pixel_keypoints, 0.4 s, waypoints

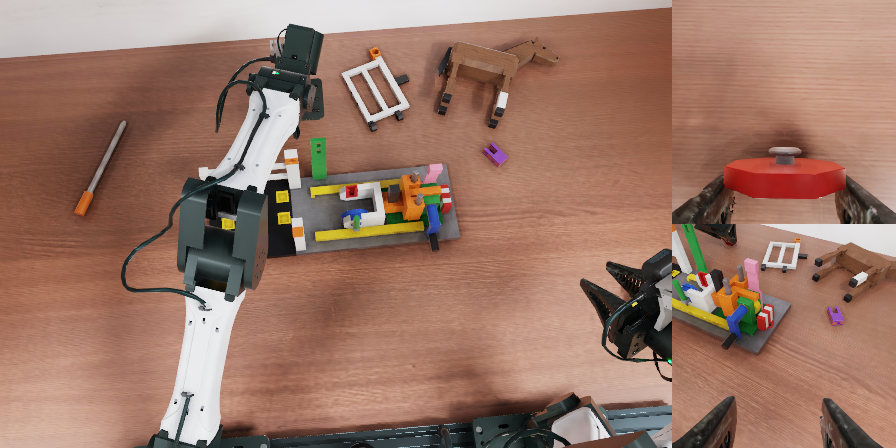R 343 70 714, -48 -57 67, 85 -50 18, 39. L -79 -219 1006, -7 -16 98, 99 -9 6, 45. Camera 910, 1 -33 -94

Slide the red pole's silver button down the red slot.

R847681500746600499783563500 L510321320521321341488325343
